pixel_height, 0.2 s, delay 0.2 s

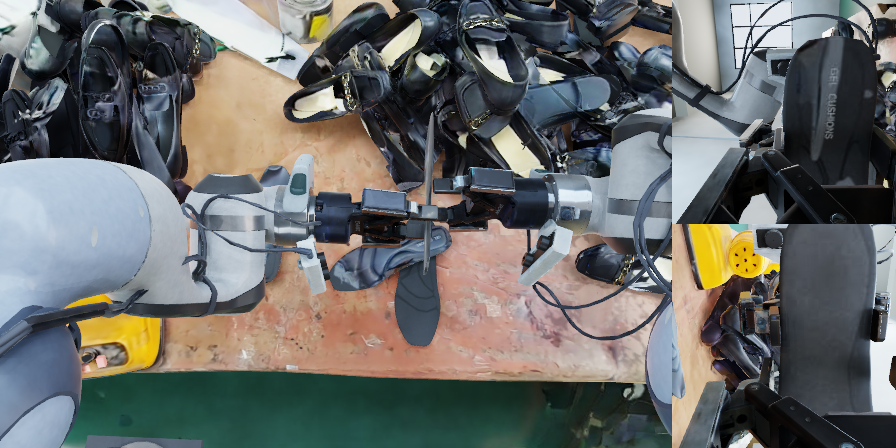R 131 669 331, -100 -1 3, 1 -100 0, 88. L 135 675 298, 100 -5 -8, 5 100 0, 66. Camera 952, 0 92 40, 100 0 0

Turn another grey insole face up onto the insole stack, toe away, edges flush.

R436201280500501496500 L424224277500500503476
